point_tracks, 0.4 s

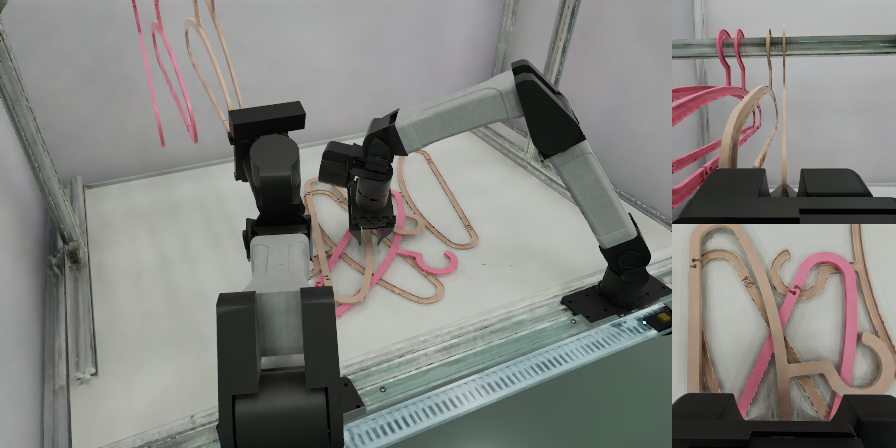R 65 33 1014, -2 42 91, 100 -3 3, 32. L -138 -133 794, -35 -77 54, 93 -21 31, 3. Camera 629, 0 -82 -58
0: (374.3, 213.7, 0.905)
1: (355.7, 241.1, 1.013)
2: (382.4, 240.3, 1.015)
10: (267.7, 195.2, 0.730)
11: (253.5, 136.4, 0.798)
12: (238.8, 138.7, 0.791)

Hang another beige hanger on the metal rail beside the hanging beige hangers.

0: (374.3, 213.7, 0.905)
1: (364.0, 240.8, 1.013)
2: (374.2, 240.5, 1.014)
10: (267.5, 191.6, 0.717)
11: (252.6, 134.7, 0.788)
12: (239.7, 136.7, 0.782)
